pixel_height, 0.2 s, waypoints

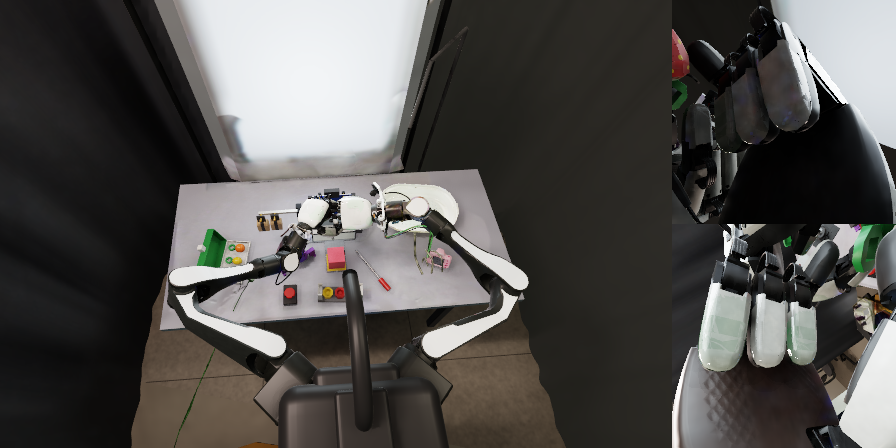R 42 940 562, -28 95 14, 96 27 4, 27, tips 33 94 72, 37 45 78, 25 72 2, 41 69 -11, 56 66 -23. L 27 975 575, 97 25 5, 7 -44 90, 27, tips 29 -99 73, 31 -50 80, 11 -76 7, 25 -76 -5, 40 -76 -18. Camera 1219, 1 87 50, 100 -1 0

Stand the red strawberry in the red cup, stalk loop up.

R347220268498501500495t500500500i500499500 L342220244500500500473t500499500i500500500
